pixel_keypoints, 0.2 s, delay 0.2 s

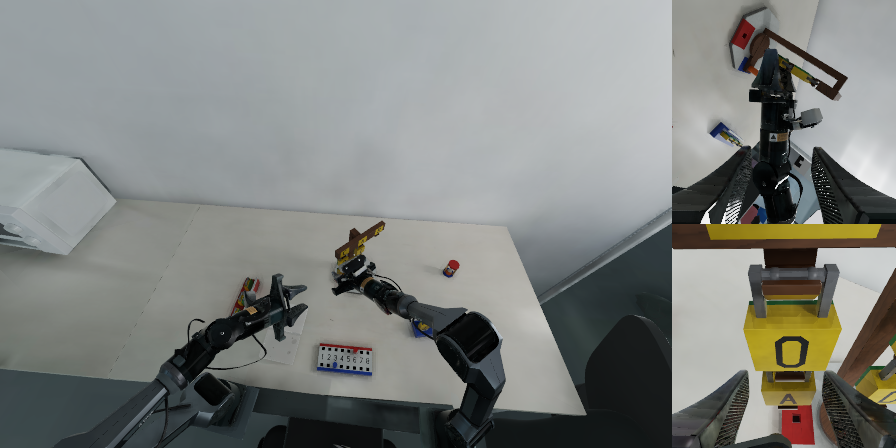R 21 156 901, -54 -21 82, 79 -45 41, 57. L -90 191 690, 66 -15 73, 0 -98 -20, 49. Camera 917, 2 -63 -78

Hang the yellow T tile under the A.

R541600445509585454525568450 L425638500465589499466630501
